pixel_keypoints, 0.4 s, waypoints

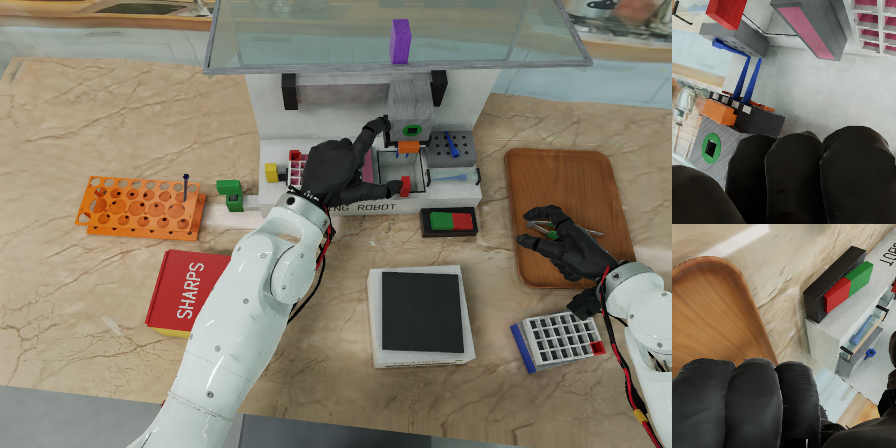R 323 29 761, -89 -10 45, -44 51 -74, 69, tips -53 -97 187, -34 -191 208, -24 -119 108, -11 -113 98, 0 -120 88. L 72 -97 710, 82 -1 57, -13 -98 16, 75, tips -75 107 199, -61 197 196, -32 128 106, -16 126 95, -5 130 83. Camera 777, 1 -41 -91

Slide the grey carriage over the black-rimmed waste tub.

R769538500691506498685546503t500500500i500500500r500500500 L488401499547366499555455498t500500500i501499500
